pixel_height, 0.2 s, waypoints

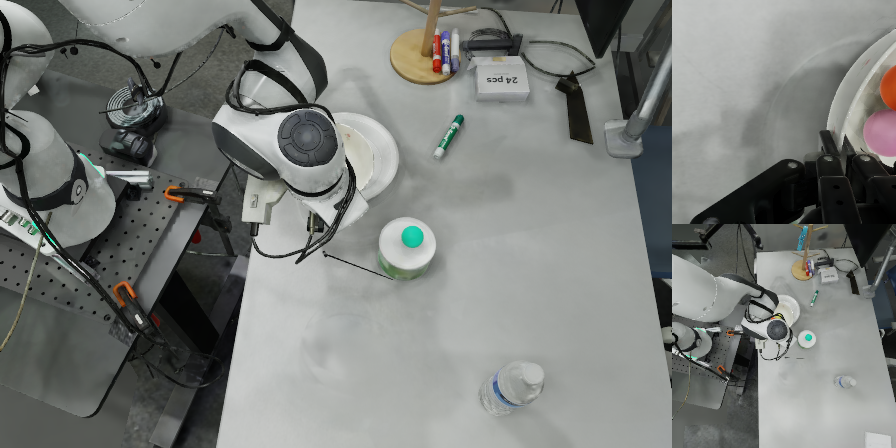R -27 864 481, 2 96 28, 10 -28 95, 6. Camera 985, 0 89 45, 100 0 0

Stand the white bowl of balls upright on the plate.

R335174117499503498494
